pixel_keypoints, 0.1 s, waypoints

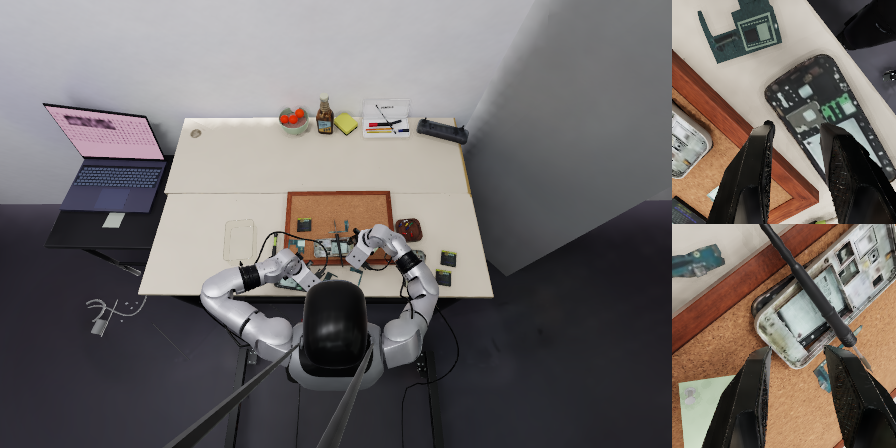R 57 74 995, -41 26 88, -78 -60 -18, 31. L -100 168 961, 20 41 89, -67 72 -18, 26. Camera 1002, -1 -44 -90

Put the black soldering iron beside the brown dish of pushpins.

R516518493515532501503529505 L457562499463588499475568500
